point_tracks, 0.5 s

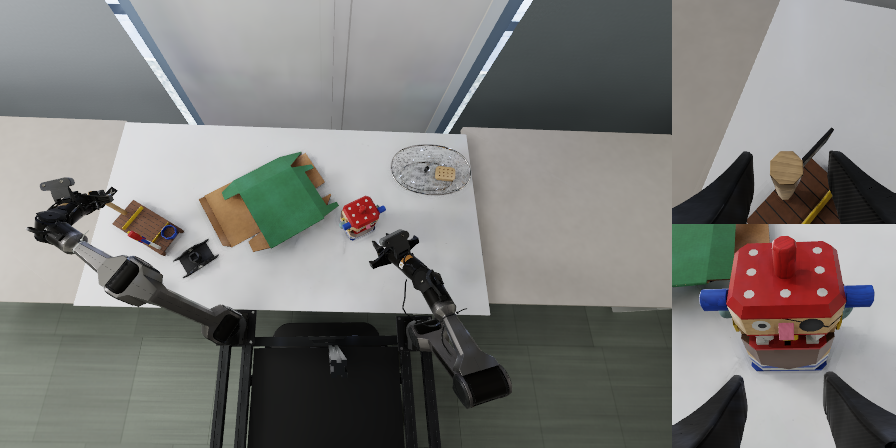R 145 53 974, -41 -42 81, 87 -45 21, 45. L -763 -89 971, -19 -43 88, 97 -22 11, 45. Camera 1108, 3 -32 -95
0: (404.4, 260.3, 0.877)
1: (373.2, 245.6, 0.967)
2: (390.5, 236.0, 0.981)
10: (72.3, 210.4, 0.865)
11: (104.6, 193.4, 0.975)
12: (82.7, 197.8, 0.968)

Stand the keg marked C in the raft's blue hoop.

0: (404.4, 260.2, 0.877)
1: (373.3, 245.6, 0.968)
2: (390.4, 236.1, 0.981)
10: (68.1, 218.3, 0.811)
11: (100.6, 199.9, 0.922)
12: (77.4, 207.7, 0.914)
